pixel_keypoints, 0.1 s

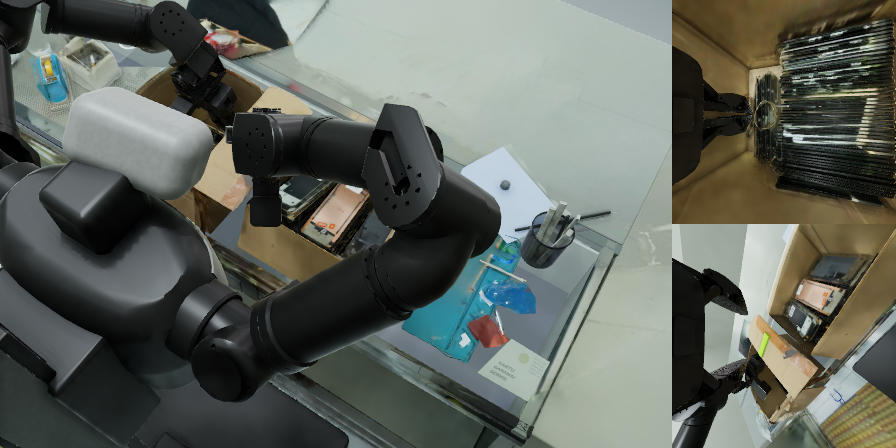R -118 -159 1146, -9 -19 98, -100 -1 -9, 83. L -240 -213 1477, 10 37 92, -84 -47 28, 0. Camera 1216, 0 -50 -87

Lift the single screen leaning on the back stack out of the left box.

R432371500463366500402364500 L381322508391361507398366507
